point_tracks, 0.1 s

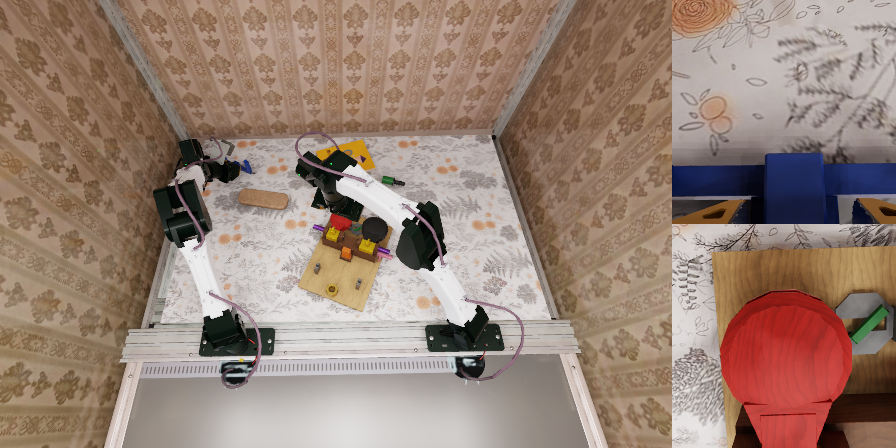R 9 -39 968, 11 30 95, 93 31 -20, 83. L -369 -206 1186, 36 -28 89, 89 38 -24, 35. Camera 958, -3 -49 -87
0: (334.6, 194.6, 0.854)
1: (322.9, 205.1, 0.978)
2: (355.8, 215.9, 0.957)
10: (208.7, 170.9, 1.080)
11: (238.7, 168.8, 1.179)
12: (226.2, 163.6, 1.193)

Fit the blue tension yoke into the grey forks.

0: (335.0, 194.2, 0.851)
1: (322.7, 204.3, 0.975)
2: (356.1, 215.5, 0.955)
10: (210.1, 170.4, 1.087)
11: (239.7, 168.2, 1.187)
12: (227.2, 163.1, 1.200)
